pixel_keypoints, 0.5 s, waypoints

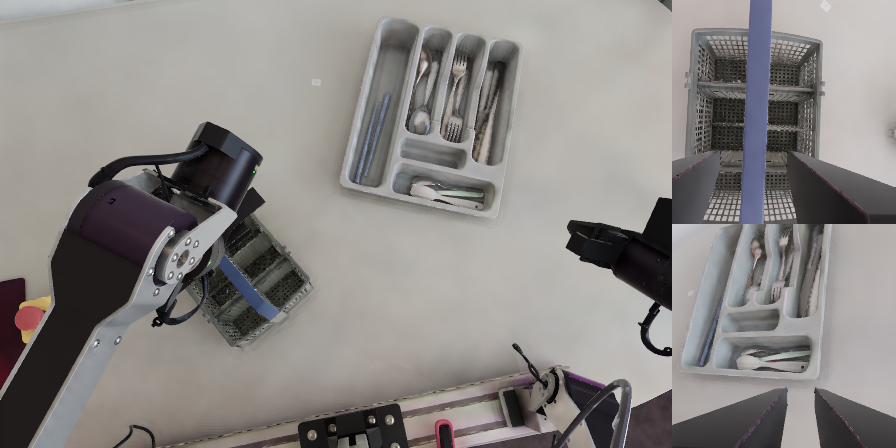R 319 5 563, -22 -39 89, 93 18 31, 16. L -156 27 516, -17 6 98, 75 -64 17, 39. Camera 762, 0 -26 -96

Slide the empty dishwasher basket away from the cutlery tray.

R824574500729502498753511501 L362531595396510574357557573
